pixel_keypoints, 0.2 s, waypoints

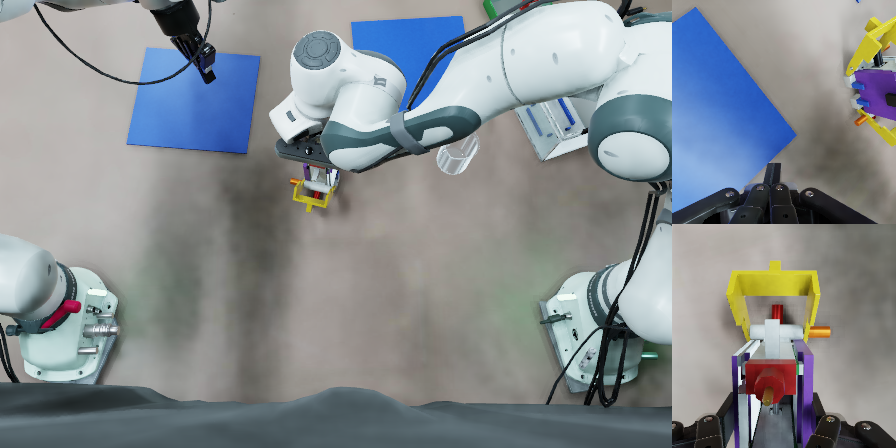R -26 -149 1140, 1 29 96, -97 -24 9, 61. L -255 -298 1117, 26 60 75, 68 44 -59, 0. Camera 1146, 1 -29 -96

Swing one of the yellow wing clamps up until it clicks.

R482343490493386494475382489 L369203532399285519394280524
